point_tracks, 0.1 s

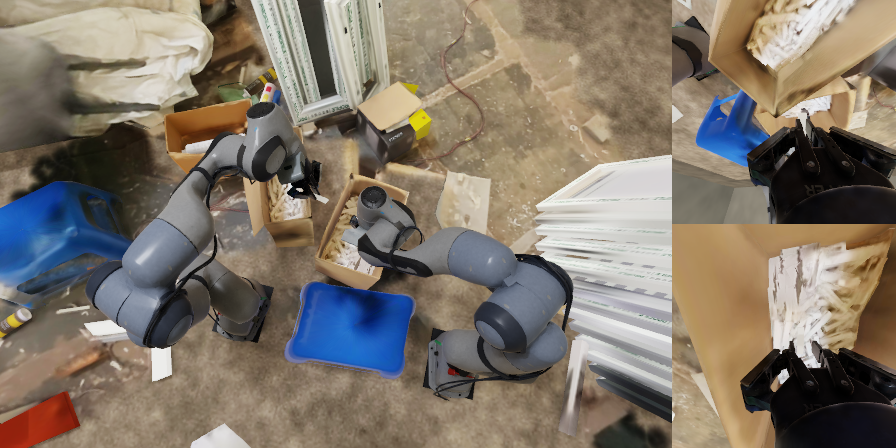R 115 33 1349, 4 31 95, -91 -37 16, 36. L -64 -89 1149, 31 50 81, 59 -77 25, 14. Camera 1444, 0 -28 -96
0: (370.4, 222.8, 1.235)
1: (376.4, 236.4, 1.344)
2: (361.5, 230.4, 1.353)
10: (299.0, 169.7, 1.052)
11: (317.9, 190.0, 1.153)
12: (311.1, 198.6, 1.145)

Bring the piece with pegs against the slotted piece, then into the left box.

0: (369.8, 224.2, 1.248)
1: (376.0, 237.3, 1.358)
2: (361.2, 231.1, 1.367)
10: (299.3, 169.0, 1.037)
11: (318.2, 192.3, 1.133)
12: (313.9, 197.3, 1.129)
